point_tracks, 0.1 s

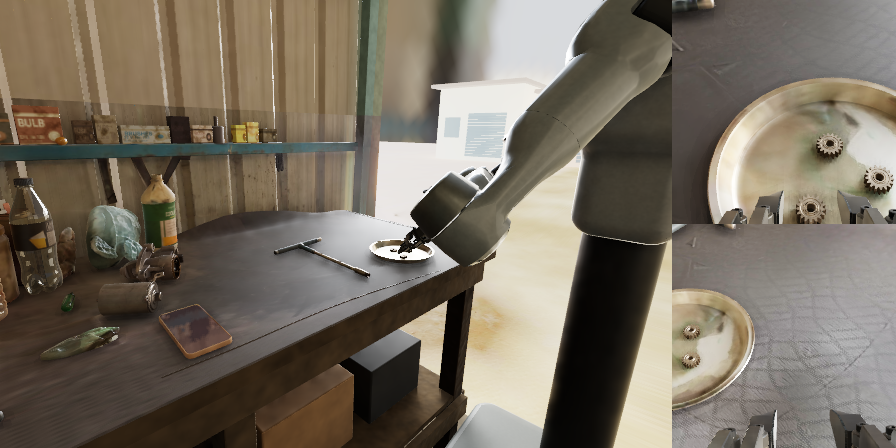R 392 -62 1114, -71 62 33, 22 -25 94, 37. L 195 75 1007, -44 52 73, 79 -15 59, 38. Camera 355, 1 -97 -26
0: (493.0, 178.9, 1.074)
1: (461.4, 205.9, 1.087)
2: (459.4, 202.5, 1.141)
10: (431.6, 228.5, 0.919)
11: (411.4, 248.3, 1.024)
12: (397.6, 252.2, 0.990)

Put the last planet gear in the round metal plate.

0: (493.1, 178.9, 1.074)
1: (461.4, 206.0, 1.086)
2: (459.4, 202.4, 1.141)
10: (435.9, 215.3, 0.902)
11: (414.8, 236.7, 1.007)
12: (400.9, 240.3, 0.973)
